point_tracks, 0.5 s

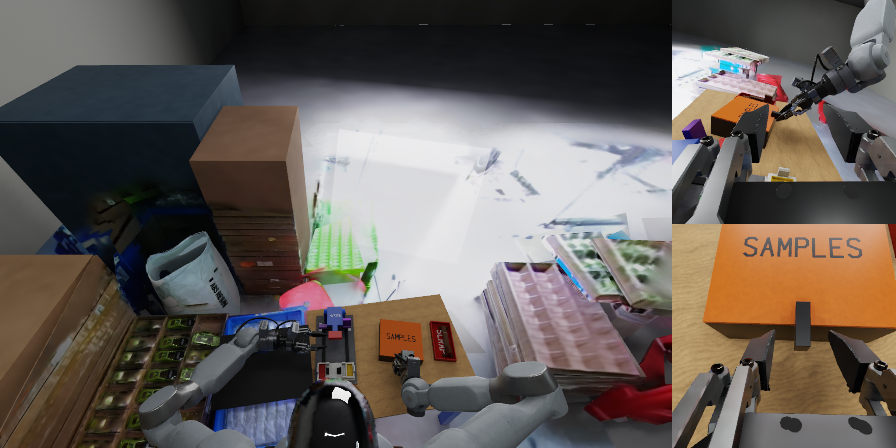R 279 575 1267, 6 8 99, 99 7 -7, 49. L -45 449 1156, 100 1 1, 0 51 -86, 52. Camera 1436, 0 -71 -71
0: (407.0, 372.1, 1.148)
1: (393.9, 359.7, 1.269)
2: (410.4, 361.4, 1.265)
10: (293.0, 340.6, 1.155)
11: (323.9, 348.9, 1.125)
12: (324.5, 333.1, 1.187)

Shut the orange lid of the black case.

0: (409.9, 376.1, 1.092)
1: (395.9, 362.7, 1.214)
2: (413.4, 364.5, 1.209)
10: (293.0, 340.6, 1.155)
11: (323.9, 349.0, 1.125)
12: (324.5, 333.1, 1.187)
